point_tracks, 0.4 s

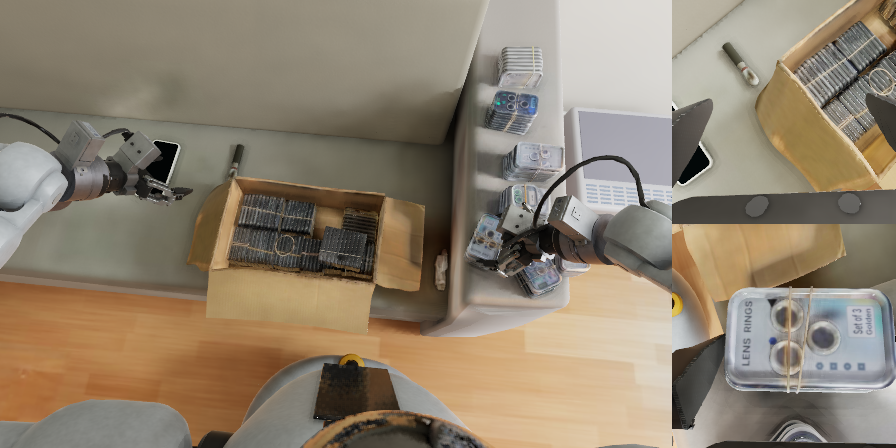R 294 30 865, -42 3 91, 45 -86 24, 98. L -312 -97 869, 41 -12 90, 70 68 -23, 97. Camera 1101, 0 -31 -95
0: (538.2, 239.3, 0.756)
1: (475.4, 266.3, 0.850)
2: (497.9, 213.5, 0.879)
10: (124.6, 175.6, 0.761)
11: (195.0, 194.3, 0.856)
12: (158.4, 155.2, 0.883)

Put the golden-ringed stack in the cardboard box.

0: (537.1, 239.4, 0.758)
1: (479.2, 255.6, 0.858)
2: (492.7, 223.8, 0.875)
10: (124.7, 175.7, 0.761)
11: (195.1, 194.4, 0.856)
12: (158.4, 155.1, 0.883)
